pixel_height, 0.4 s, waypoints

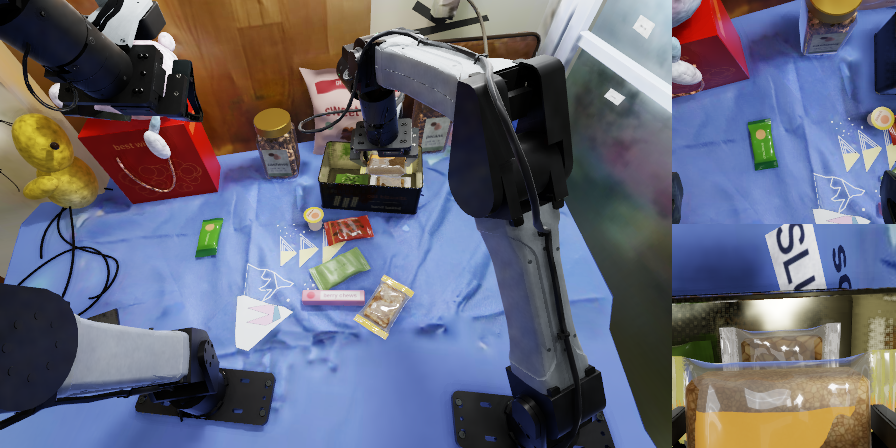R 78 463 506, 17 97 19, 98 -14 -17, 78. L -245 241 377, 4 86 50, 99 1 -10, 98. Camera 542, -4 79 61, 100 5 0

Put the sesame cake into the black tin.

R385171059497498501460 L159112301
